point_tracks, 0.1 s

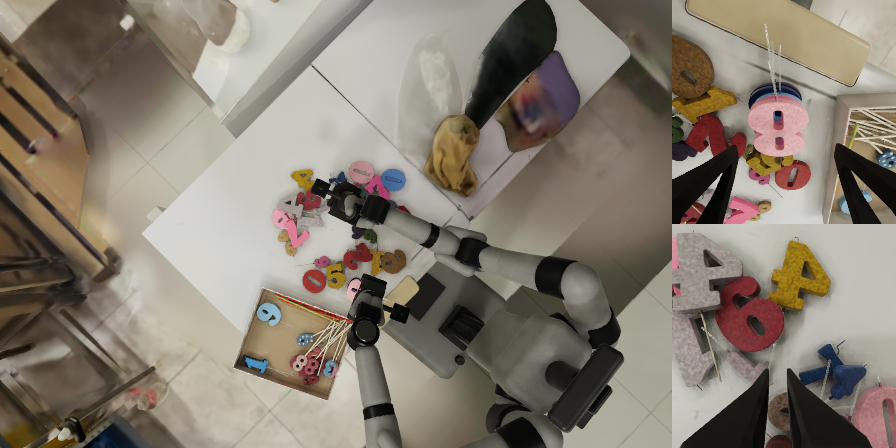R -14 -76 1331, -46 -16 87, 41 -91 5, 15. L 80 203 1244, -1 8 100, -36 93 -8, 78. Camera 1366, 0 -6 -100
0: (351.4, 203.0, 1.227)
1: (328.7, 203.4, 1.330)
2: (333.6, 192.6, 1.332)
10: (369.0, 302.1, 1.124)
11: (358.9, 315.2, 1.240)
12: (371.5, 281.3, 1.248)

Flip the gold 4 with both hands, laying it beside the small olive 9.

0: (351.2, 203.6, 1.228)
1: (328.2, 204.5, 1.331)
2: (333.1, 193.6, 1.333)
10: (369.0, 302.0, 1.124)
11: (358.8, 315.4, 1.240)
12: (371.5, 281.2, 1.248)
